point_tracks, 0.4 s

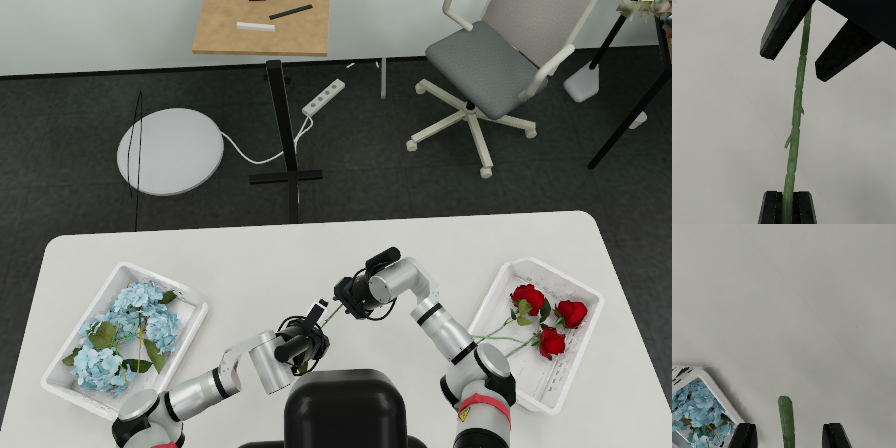R 19 212 1279, -49 36 79, 67 74 7, 36. L -54 282 1234, 37 -1 93, 82 48 -31, 4. Camera 1417, 0 -46 -89
0: (367.7, 292.6, 1.184)
1: (335.9, 296.2, 1.277)
2: (350.0, 311.7, 1.281)
10: (293.9, 346.1, 1.122)
11: (318.6, 337.0, 1.230)
12: (311.2, 331.8, 1.238)

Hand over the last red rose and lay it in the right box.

0: (366.4, 293.4, 1.189)
1: (339.4, 301.8, 1.283)
2: (344.4, 307.3, 1.285)
10: (293.9, 346.1, 1.122)
11: (318.1, 336.6, 1.231)
12: (311.8, 332.2, 1.237)
